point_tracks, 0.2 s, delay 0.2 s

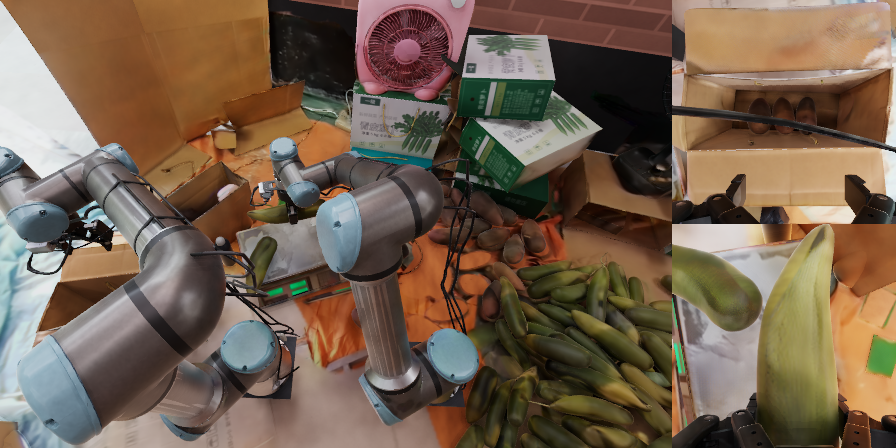R -148 -33 1209, -2 54 84, -19 -83 53, 63. L -609 64 886, -2 55 84, -99 10 -9, 88. Camera 1211, 2 -54 -84
0: (289.4, 192.5, 1.108)
1: (294.2, 224.3, 1.187)
2: (291.0, 204.4, 1.231)
10: (61.1, 223.2, 0.785)
11: (68.4, 252.1, 0.881)
12: (113.9, 247.3, 0.891)

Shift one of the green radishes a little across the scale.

0: (287.0, 191.3, 1.088)
1: (294.8, 217.2, 1.181)
2: (286.0, 209.7, 1.197)
10: (61.0, 223.3, 0.785)
11: (68.4, 252.1, 0.881)
12: (113.9, 247.3, 0.891)
